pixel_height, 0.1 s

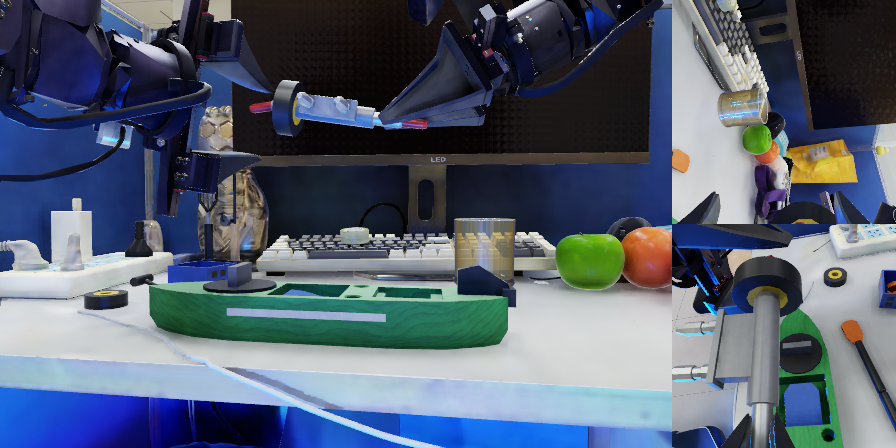R 48 -67 408, -88 47 10, 19 17 97, 10. L -69 -68 439, 56 9 83, 16 -99 0, 56. Camera 111, 0 4 100, 100 0 0

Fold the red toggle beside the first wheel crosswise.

R398118178499500500490 L252123179500499500500
